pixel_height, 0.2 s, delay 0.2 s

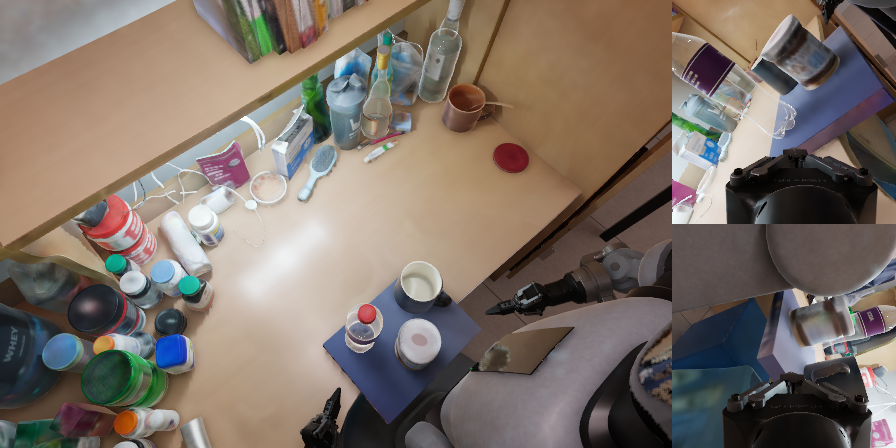R 340 949 212, -93 27 -23, -33 -90 27, 0. L 5 943 49, 35 30 89, 49 75 -45, 0. Camera 995, 0 91 41, 100 0 0

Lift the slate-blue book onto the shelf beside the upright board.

R490313044509497510552 L350403055509487518552
